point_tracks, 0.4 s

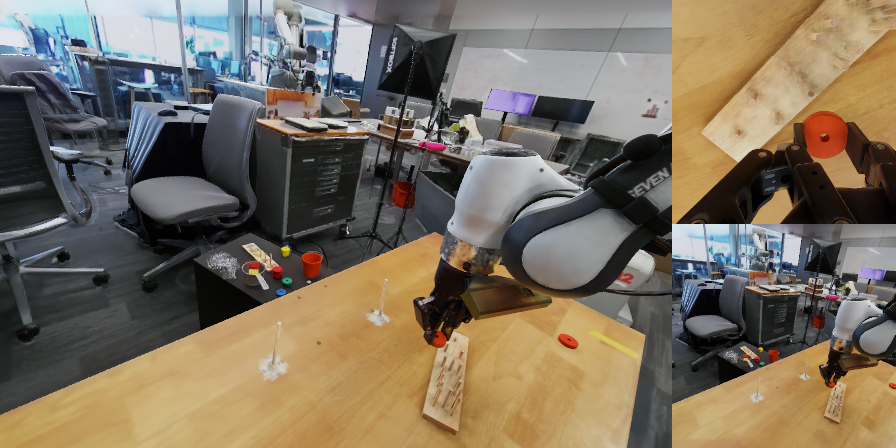R 190 207 540, -11 89 44, -95 4 -32, 36. Camera 466, 12 -89 -44
0: (456.9, 283.7, 0.487)
1: (450.0, 332.6, 0.548)
2: (425.1, 337.3, 0.531)

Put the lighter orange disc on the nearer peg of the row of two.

0: (486.3, 285.4, 0.485)
1: (468.4, 335.9, 0.541)
2: (460.0, 337.9, 0.534)
